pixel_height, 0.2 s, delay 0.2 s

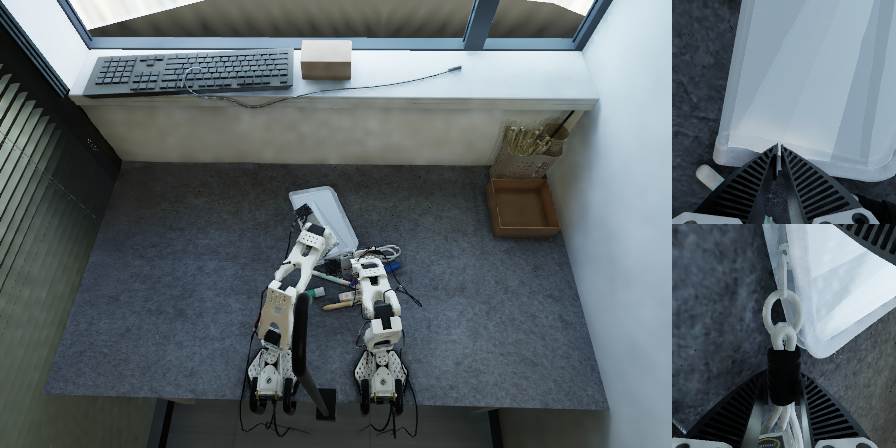R 47 894 411, -7 80 60, -14 -60 79, 11. L -30 890 421, 10 98 19, 82 -19 54, 0. Camera 927, -2 88 48, 100 2 0

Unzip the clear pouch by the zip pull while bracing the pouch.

R375245036490504494489 L328252027
